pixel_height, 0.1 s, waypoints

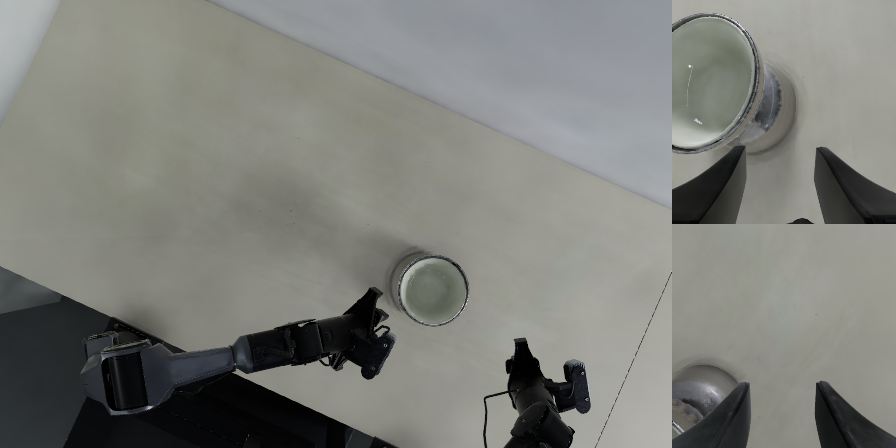R 331 1123 -226, 14 97 19, 17 17 -97, 36. L 72 1145 -147, 56 83 2, -43 31 -85, 39. Camera 1327, 0 100 3, 100 0 0

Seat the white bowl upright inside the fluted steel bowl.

R521371204499501500501 L371326183500499499501
